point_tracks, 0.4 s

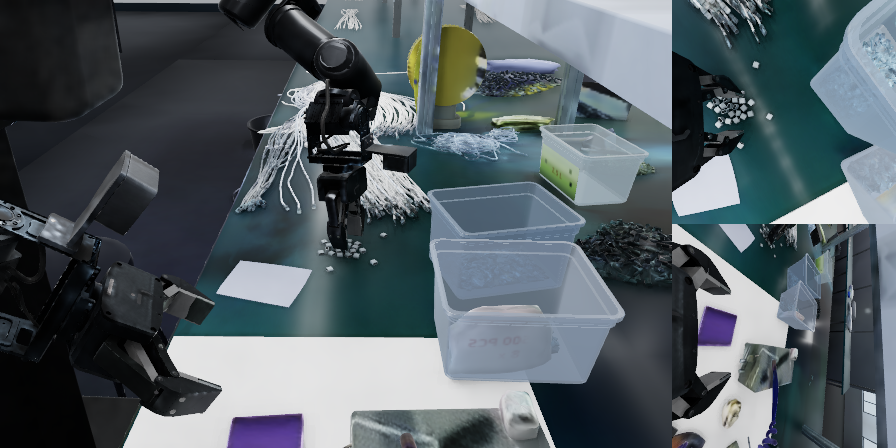R -101 120 499, 78 44 45, 23 47 -85, 107. L 20 22 971, 10 92 38, -45 38 -81, 53. Camera 507, 0 -89 -46
0: (92.4, 309.1, 0.444)
1: (219.4, 314.9, 0.553)
2: (228.1, 411.8, 0.445)
10: (341.3, 171.0, 0.925)
11: (338.2, 245.5, 0.942)
12: (356.5, 228.6, 1.001)

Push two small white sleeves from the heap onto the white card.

10: (350.3, 172.0, 0.923)
11: (343.9, 245.9, 0.945)
12: (363.1, 228.1, 1.003)
